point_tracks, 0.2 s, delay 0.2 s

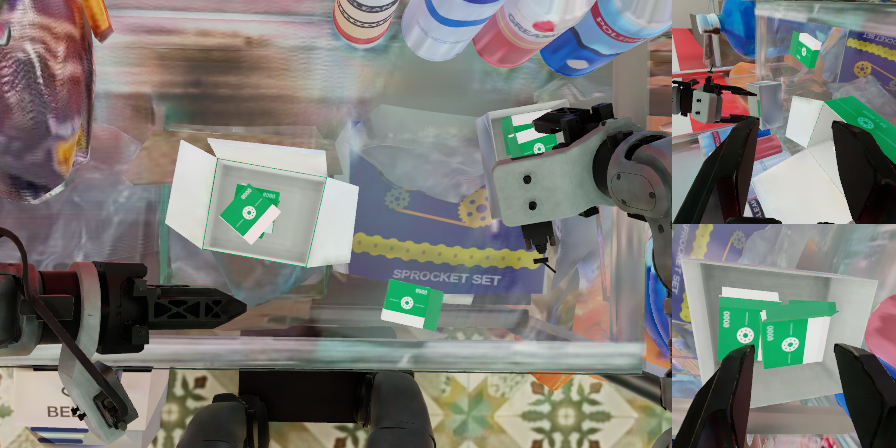R 182 -63 652, -25 -19 95, -23 -94 -25, 43. L -88 61 571, 84 4 55, -55 2 84, 43. Camera 699, 5 -1 -100
0: (634.6, 167.6, 0.538)
1: (553.8, 185.9, 0.660)
2: (541.8, 115.1, 0.644)
10: (52.3, 307.4, 0.505)
11: (201.7, 302.0, 0.597)
12: (236.6, 308.2, 0.545)

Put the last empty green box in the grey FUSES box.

0: (611.1, 194.3, 0.510)
1: (535.9, 214.4, 0.632)
2: (528.4, 140.2, 0.621)
10: (52.5, 307.3, 0.505)
11: (202.0, 301.9, 0.597)
12: (236.6, 308.0, 0.545)
